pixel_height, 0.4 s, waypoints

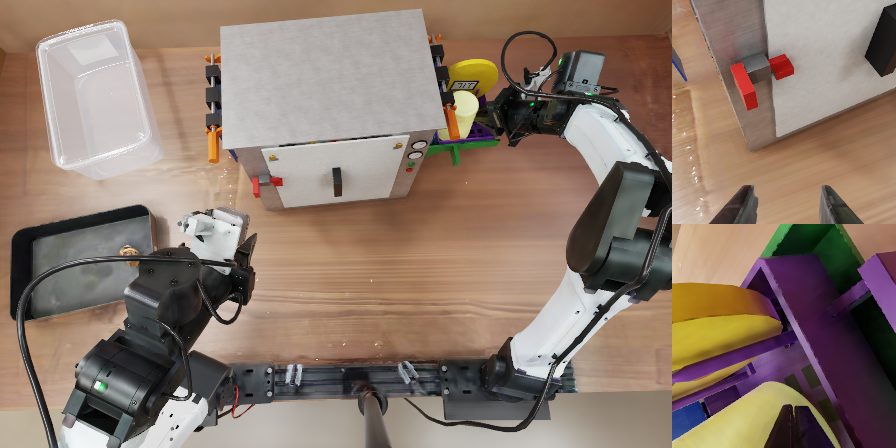R 275 681 443, -57 66 49, 52 75 -40, 0. L -142 552 149, 26 58 77, 94 1 -33, 26. Camera 783, -1 96 30, 100 1 0

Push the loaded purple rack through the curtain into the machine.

R466120090496500500500 L243238231500502500499
